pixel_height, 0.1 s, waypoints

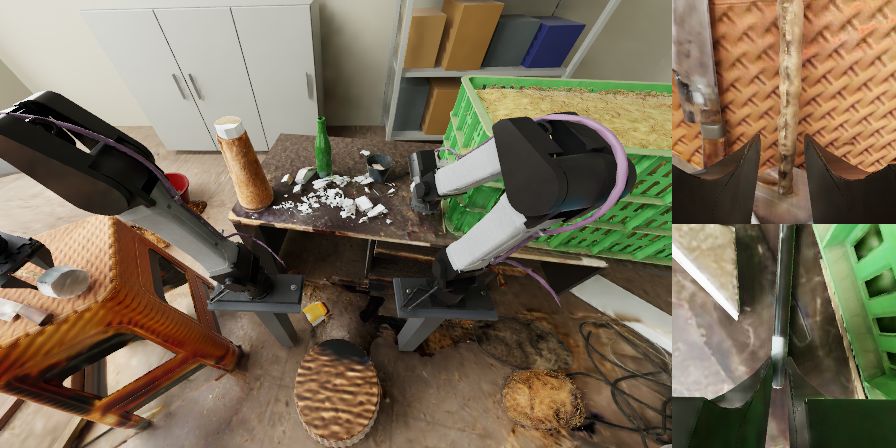R 279 540 521, 42 68 60, 86 -9 -50, 10. L -594 404 214, -34 94 6, 19 1 98, 33. Camera 562, -2 76 65, 100 2 0

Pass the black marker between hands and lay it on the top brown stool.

R425204033505501501490 L039278158500501500501
